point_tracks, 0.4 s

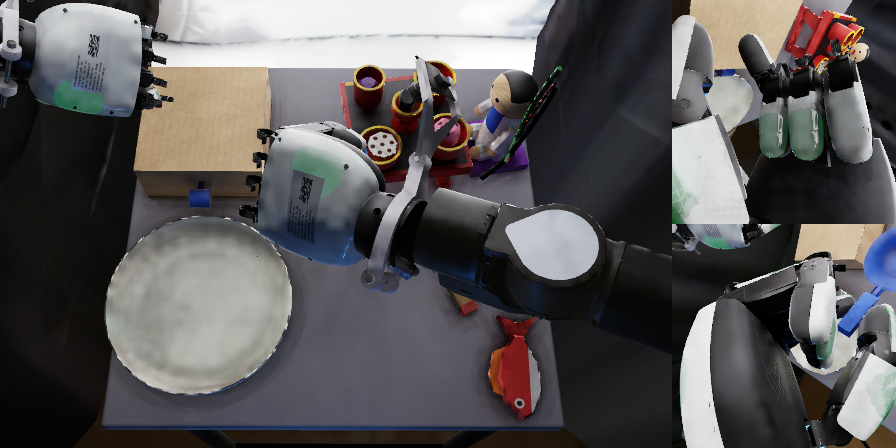R -8 -30 607, -19 35 92, 95 31 7, 12, tips 37 89 71, 38 52 77, 11 74 12, 24 73 -4, 37 72 -19. L -226 -138 691, -1 49 87, 100 0 1, 26, tips 50 -100 60, 49 -48 63, 29 -76 1, 46 -71 -7, 57 -73 -27. Camera 702, 0 -41 -91
0: (355.6, 128.2, 0.497)
1: (311.4, 186.2, 0.606)
2: (344.2, 196.9, 0.608)
3: (0.037, 0.089, 0.071)
4: (0.038, 0.052, 0.077)
5: (0.011, 0.074, 0.012)
6: (0.024, 0.073, -0.004)
7: (0.037, 0.072, -0.019)
10: (82.5, 1.8, 0.586)
11: (142.2, 91.5, 0.691)
12: (97.6, 91.3, 0.691)
13: (0.050, -0.100, 0.060)
14: (0.049, -0.048, 0.063)
15: (0.029, -0.076, 0.001)
16: (0.046, -0.071, -0.007)
17: (0.057, -0.073, -0.027)

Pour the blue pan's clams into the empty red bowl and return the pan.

0: (350.6, 203.7, 0.516)
1: (325.5, 247.3, 0.628)
2: (346.4, 249.2, 0.630)
10: (82.4, 1.9, 0.586)
11: (145.0, 91.5, 0.691)
12: (94.9, 91.3, 0.691)
14: (0.049, -0.049, 0.063)
